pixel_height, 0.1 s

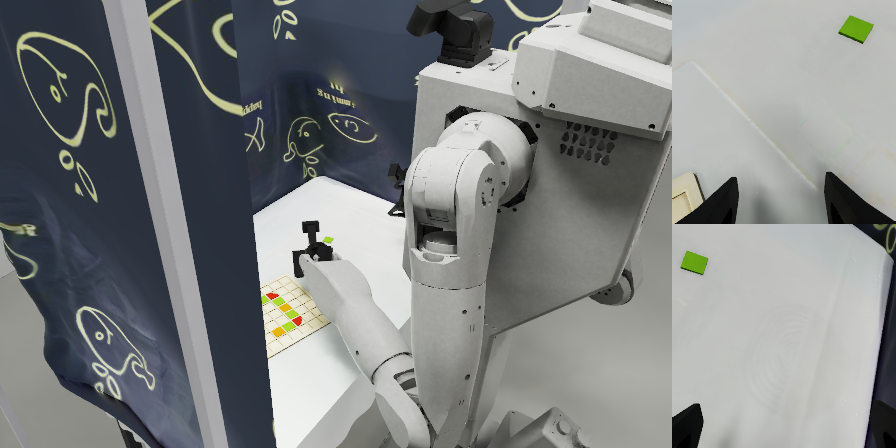R 166 815 1311, -61 64 46, 25 -40 88, 89. L -67 906 1138, -14 65 75, 99 1 17, 47. Camera 949, 0 56 83, 100 0 0

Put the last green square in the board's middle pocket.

R395200134500500500500 L317247046494527505501
